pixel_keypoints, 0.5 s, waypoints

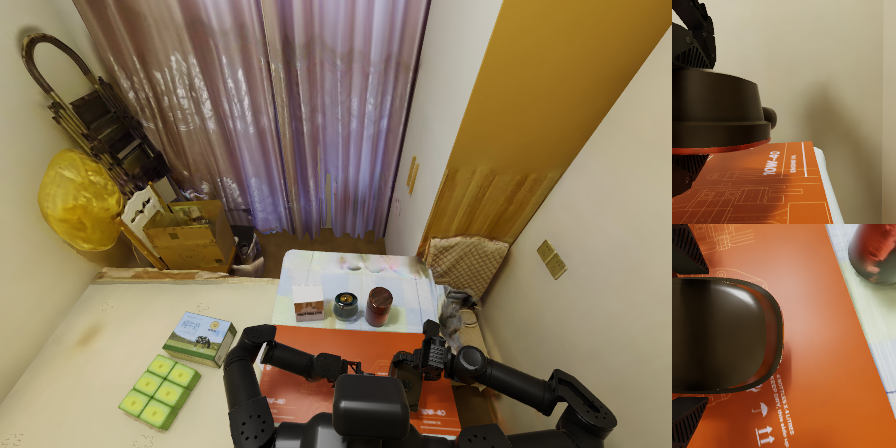R 272 552 1029, -18 63 76, 93 36 -7, 108. L 253 598 1003, 99 15 8, -16 64 75, 58. Camera 1237, 0 -70 -72

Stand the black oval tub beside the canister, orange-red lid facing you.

R591704470560706474592726474 L537739500567745485571743516
